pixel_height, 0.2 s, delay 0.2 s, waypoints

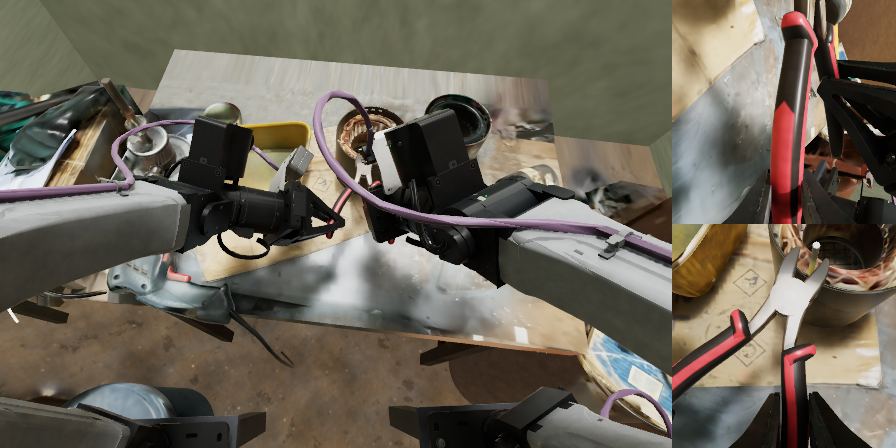R 80 454 258, -22 81 55, 93 0 37, 15. L 7 461 224, 88 47 8, 48 -87 -12, 12. Camera 573, 2 90 44, 100 -2 0

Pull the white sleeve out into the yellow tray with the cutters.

R381195125501509501485 L339219117501492500488
